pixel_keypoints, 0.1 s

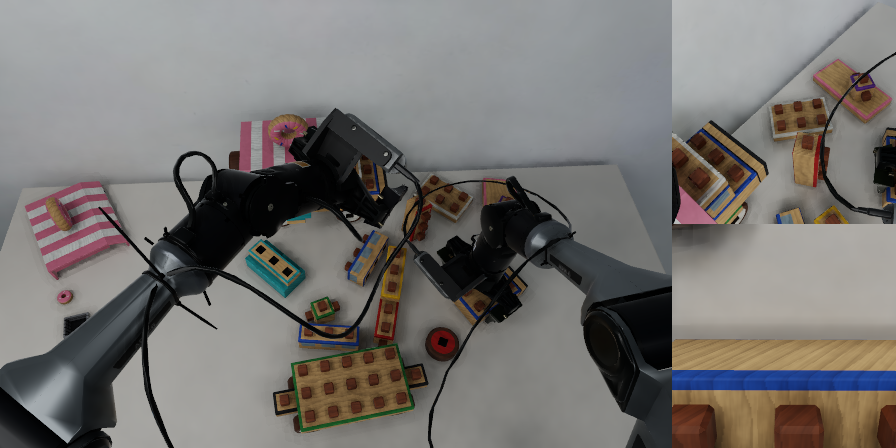R 227 117 856, -1 54 84, -55 -71 44, 98. L 42 -70 654, 58 -22 78, 70 63 -34, 99. Camera 800, 0 -54 -84

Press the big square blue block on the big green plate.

R652552500659646499610562501 L475442500567464499500379501
